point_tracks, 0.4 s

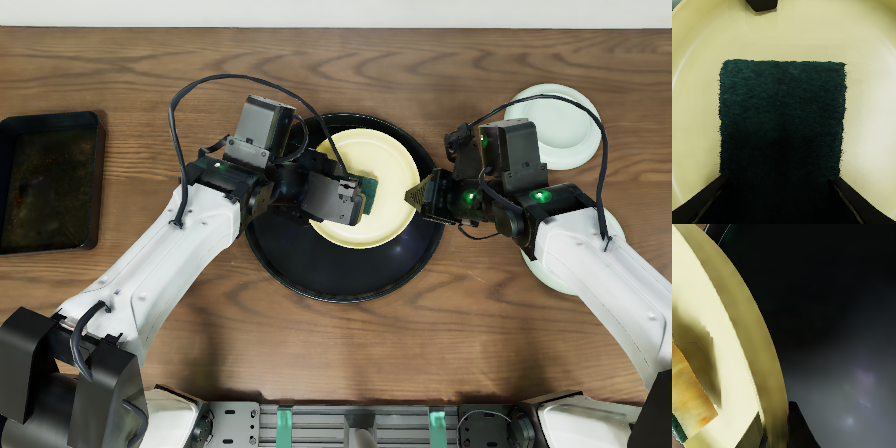R 119 -42 714, -59 -8 80, 79 15 59, 8. L 0 -55 701, 61 -2 80, -23 95 20, 42. Camera 788, 0 -32 -95
0: (478.9, 199.7, 0.618)
1: (407.1, 195.2, 0.706)
2: (419.9, 198.7, 0.723)
10: (279.9, 183.4, 0.606)
11: (331.0, 207.2, 0.707)
12: (340.5, 167.3, 0.695)

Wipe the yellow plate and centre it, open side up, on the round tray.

0: (479.5, 200.3, 0.615)
1: (408.3, 196.2, 0.704)
2: (417.1, 198.7, 0.716)
10: (301.2, 140.0, 0.614)
11: (346.2, 170.7, 0.713)
12: (349.5, 158.2, 0.714)
